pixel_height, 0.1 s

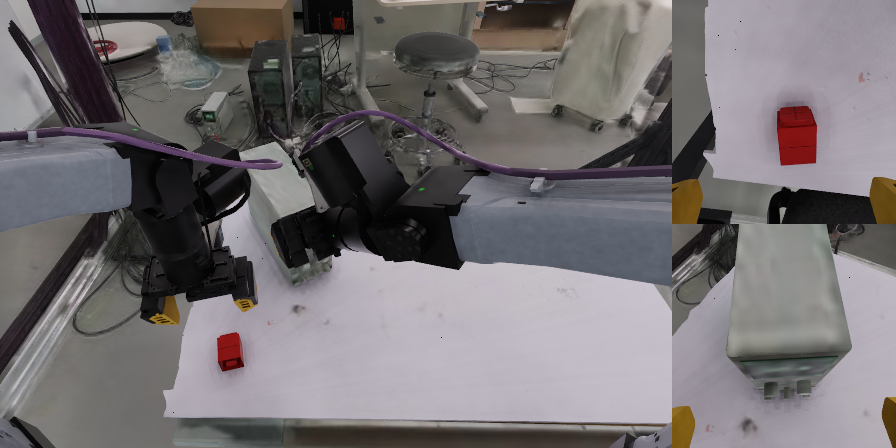R -22 380 386, -37 64 67, 87 -3 50, 92. L -172 450 292, 3 100 -2, 98 -3 20, 81. Camera 552, 0 70 71, 100 0 0

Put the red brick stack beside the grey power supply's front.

R315206199506500507501 L214320090493496501499
